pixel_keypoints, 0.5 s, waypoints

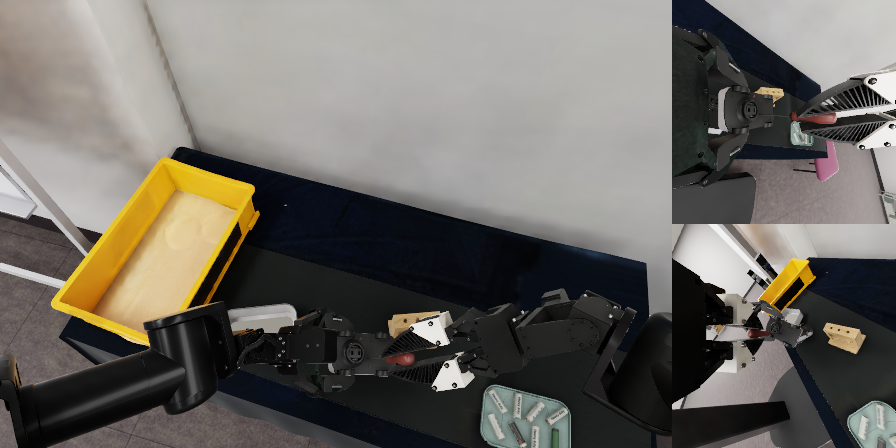R 91 223 776, -71 34 62, 35 93 -11, 21. L 35 238 875, 72 22 66, -1 95 -31, 76. Camera 1058, 0 -53 -84

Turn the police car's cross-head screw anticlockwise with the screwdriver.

R629685475561695475565713478 L470689500519716508519669493
